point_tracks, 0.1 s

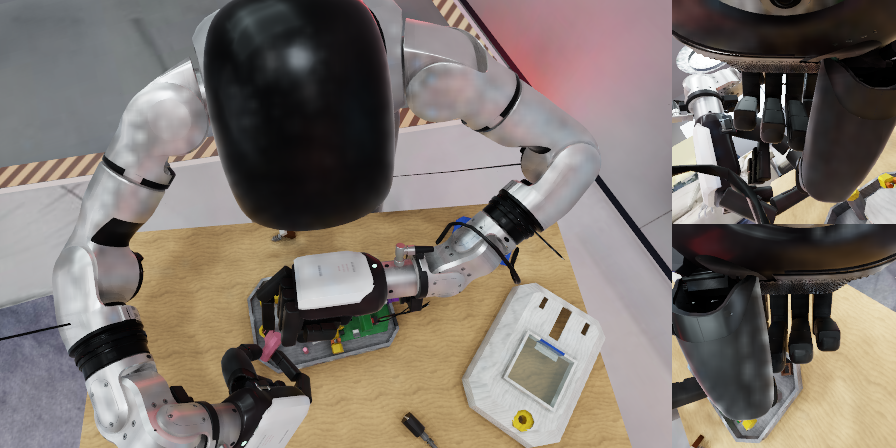R -101 189 593, -25 -42 87, 79 44 44, 15, tips 5 98 210, -9 158 198, -14 78 131, -32 80 122, -51 87 115. L -69 149 566, -42 51 75, 90 35 26, 29, tips -57 -96 195, -71 -171 185, -50 -79 119, -66 -79 108, -83 -84 96. Camera 895, 0 -40 -92
0: (276.6, 424.5, 0.488)
1: (256.0, 350.9, 0.586)
2: (276.6, 358.0, 0.601)
3: (0.005, 0.098, 0.210)
4: (-0.009, 0.158, 0.198)
5: (-0.014, 0.078, 0.131)
6: (-0.032, 0.080, 0.122)
7: (-0.051, 0.087, 0.115)
10: (320.1, 299.2, 0.476)
11: (302.9, 336.3, 0.573)
12: (269.7, 326.2, 0.560)
13: (-0.057, -0.096, 0.195)
14: (-0.071, -0.171, 0.185)
15: (-0.050, -0.079, 0.119)
16: (-0.066, -0.079, 0.108)
17: (-0.083, -0.084, 0.096)

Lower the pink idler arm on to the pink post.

0: (276.6, 431.7, 0.473)
1: (260.7, 358.9, 0.576)
2: (272.8, 363.2, 0.584)
10: (320.1, 299.3, 0.476)
11: (305.8, 337.2, 0.574)
12: (266.9, 325.3, 0.559)
14: (-0.070, -0.170, 0.185)
